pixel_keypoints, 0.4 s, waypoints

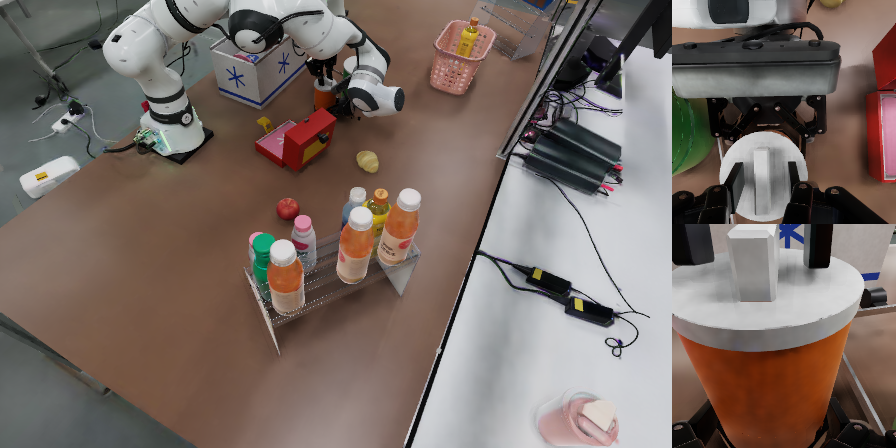R -44 -430 1381, -69 -13 72, 62 -61 49, 87. L -36 -502 1278, 14 70 70, -62 62 -48, 40. Camera 877, 5 -59 -81

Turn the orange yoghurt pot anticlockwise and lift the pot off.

R511325498478340496498319500 L484231500485289503494280499
